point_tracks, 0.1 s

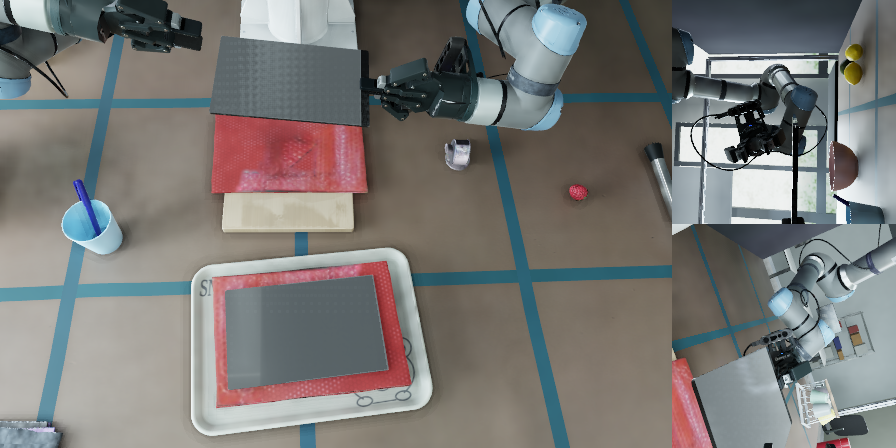R -202 -268 671, 96 14 25, 26 -6 -96, 40. L 50 -222 760, -99 -8 -15, -17 41 90, 5. Camera 799, 5 -41 -91
0: (102.2, 13.8, 0.642)
1: (194.3, 44.1, 0.700)
2: (193.0, 25.4, 0.643)
10: (438.2, 94.8, 0.778)
11: (365.3, 90.9, 0.771)
12: (368.8, 80.4, 0.749)

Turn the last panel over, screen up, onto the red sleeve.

0: (102.1, 13.8, 0.642)
1: (195.6, 33.2, 0.697)
2: (191.3, 37.2, 0.646)
10: (432.4, 94.6, 0.785)
11: (359.8, 96.7, 0.789)
12: (360.9, 88.6, 0.770)
